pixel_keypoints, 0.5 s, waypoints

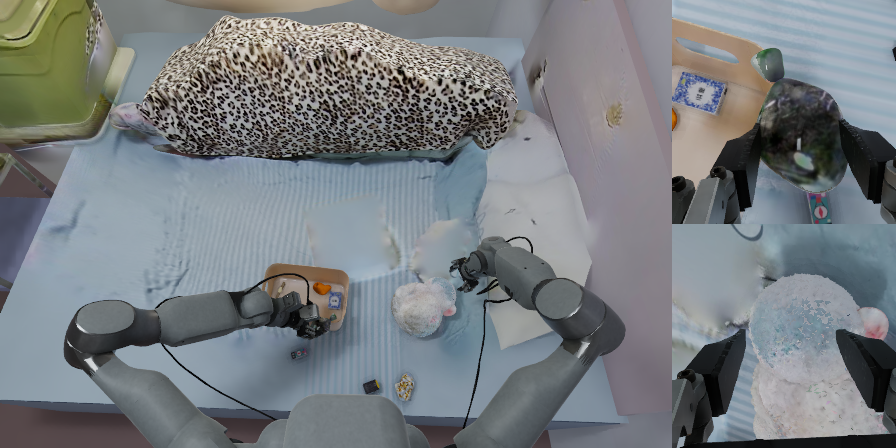R 390 185 1335, -10 37 92, 32 89 -32, 61. L -50 315 1257, 51 36 78, 23 82 -53, 47. Camera 1413, 0 -48 -88

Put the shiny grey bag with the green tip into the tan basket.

R645570506624569504634599508 L449589562470622553473601544
